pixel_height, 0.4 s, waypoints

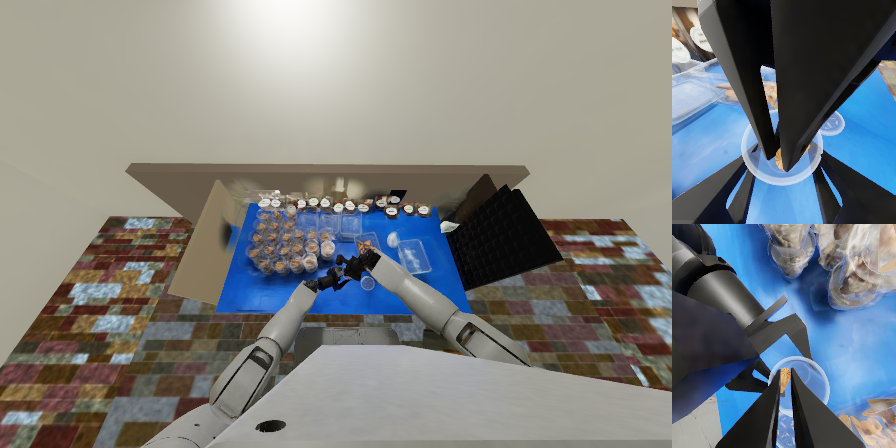R 54 920 255, -48 88 -2, 24 16 96, 12. L 63 959 260, 85 34 40, 43 0 -90, 56. Base. Camera 1001, 0 86 50, 100 0 0

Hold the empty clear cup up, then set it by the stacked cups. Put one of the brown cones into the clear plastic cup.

R347270088500500500508 L347274043500499500498 B500500500
